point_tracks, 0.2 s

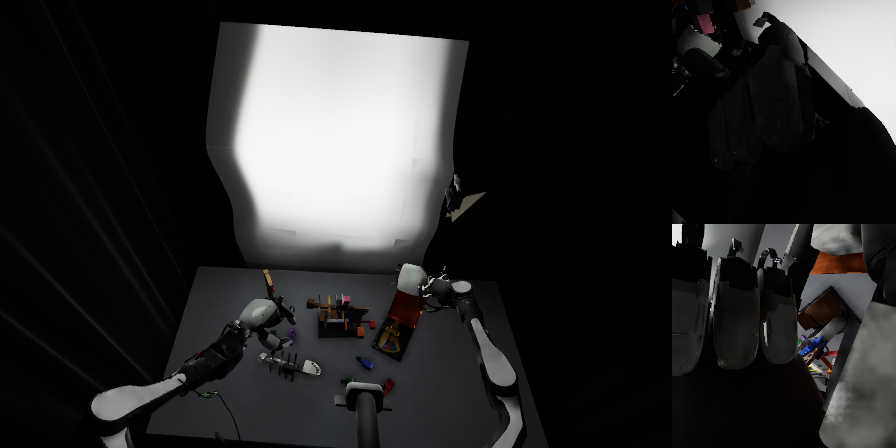R 277 216 1224, 9 50 86, 86 40 -32, 27, tips 31 101 74, 33 48 80, 25 75 10, 40 75 -2, 55 74 -17. L -131 306 1007, 95 29 12, 19 -84 51, 37, tips 34 -105 70, 35 -42 73, 16 -73 11, 30 -72 -4, 44 -72 -18. Camera 1166, 3 -68 -73
0: (419.7, 272.7, 1.121)
1: (409.3, 282.9, 1.231)
2: (422.0, 289.0, 1.216)
3: (0.031, 0.101, 0.074)
4: (0.033, 0.048, 0.080)
5: (0.025, 0.075, 0.010)
6: (0.040, 0.075, -0.002)
7: (0.055, 0.074, -0.017)
10: (249.3, 319.9, 0.992)
11: (292.9, 321.1, 1.021)
12: (287.6, 341.0, 0.992)
13: (0.034, -0.105, 0.070)
14: (0.035, -0.042, 0.073)
15: (0.016, -0.073, 0.011)
16: (0.030, -0.072, -0.004)
17: (0.044, -0.072, -0.018)

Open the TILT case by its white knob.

0: (419.2, 272.9, 1.131)
1: (410.6, 283.1, 1.241)
2: (420.5, 288.0, 1.229)
10: (249.3, 320.0, 0.992)
11: (293.1, 320.2, 1.023)
12: (287.4, 341.9, 0.991)
